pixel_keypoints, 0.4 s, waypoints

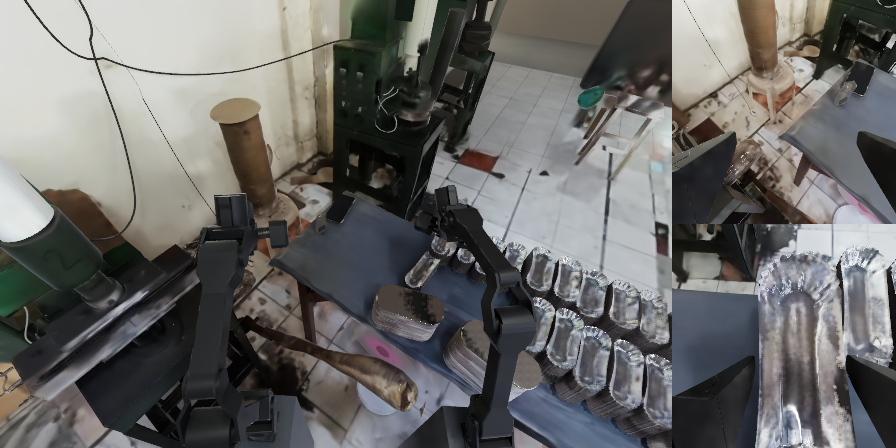R 351 34 941, 27 17 95, 87 38 -31, 61. L -209 18 728, -10 -16 98, 99 -9 8, 86. Camera 871, -1 -69 -72

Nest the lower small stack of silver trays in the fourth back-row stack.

R650520454633523457657539452 L406527500438508500395514500
